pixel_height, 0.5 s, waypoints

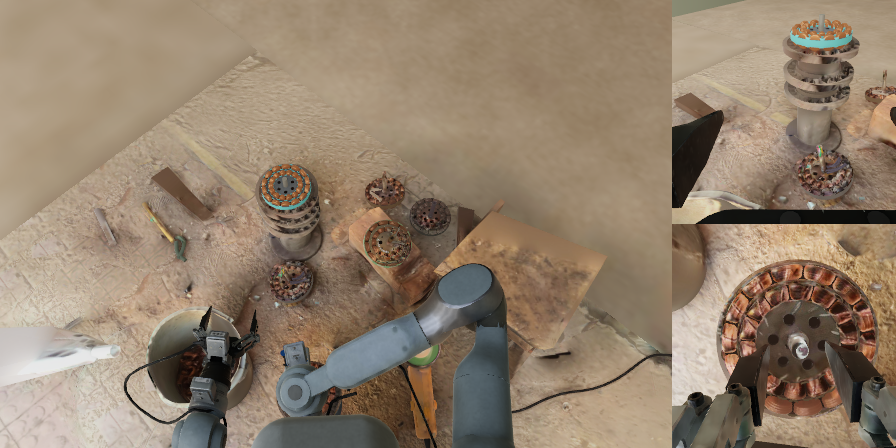R -90 1292 227, -4 98 20, 98 0 20, 39. L -250 1167 377, 9 24 97, 100 0 -9, 101. Camera 1558, -1 89 45, 100 1 0

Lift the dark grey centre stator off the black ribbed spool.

R307388239500500500499
